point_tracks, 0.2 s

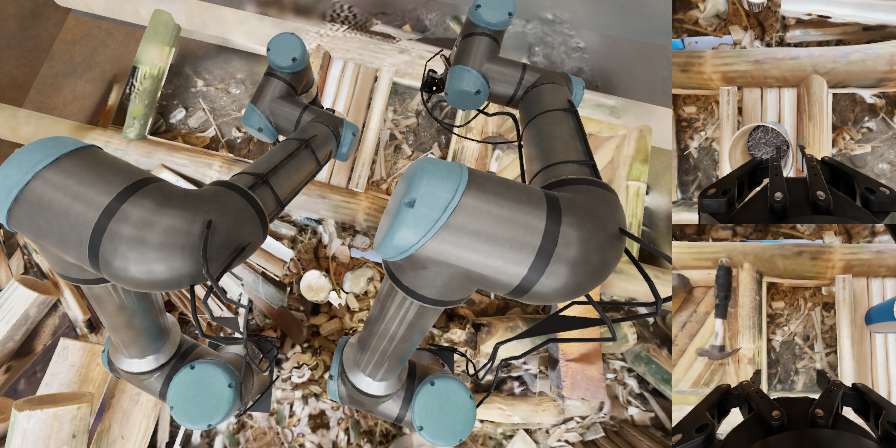R 281 -308 917, 3 19 98, -96 -25 8, 87. L -62 -270 966, 9 15 98, -96 -24 13, 29. Camera 1068, -2 -23 -97
0: (460.2, 75.5, 0.799)
1: (466.6, 108.4, 0.912)
2: (425.2, 99.0, 0.921)
10: (305.2, 102.1, 0.847)
11: (304.3, 122.0, 0.969)
12: (321.8, 125.7, 0.962)

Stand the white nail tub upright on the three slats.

0: (460.2, 75.5, 0.799)
1: (466.7, 108.4, 0.912)
2: (425.1, 99.0, 0.921)
10: (297.6, 92.7, 0.797)
11: (292.0, 113.3, 0.920)
12: (322.1, 119.8, 0.910)
